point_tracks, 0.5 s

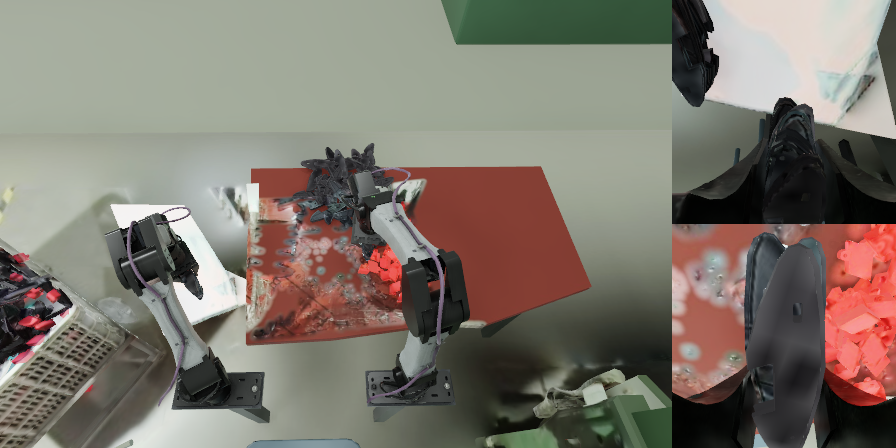R 88 52 996, 6 20 98, 99 10 -9, 37. L -473 166 1173, -11 41 91, 81 -49 32, 38. Camera 969, 1 -54 -84
0: (369.3, 235.5, 0.879)
1: (357.8, 242.1, 0.999)
2: (378.7, 244.2, 0.994)
10: (177.9, 264.2, 1.064)
11: (196.9, 271.0, 1.182)
12: (180.0, 280.7, 1.164)

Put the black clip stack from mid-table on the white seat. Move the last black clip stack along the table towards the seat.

0: (340.9, 243.9, 0.859)
1: (332.3, 249.4, 0.976)
2: (339.6, 248.0, 0.979)
10: (171.5, 269.8, 1.129)
11: (185.4, 275.8, 1.244)
12: (179.8, 278.9, 1.239)
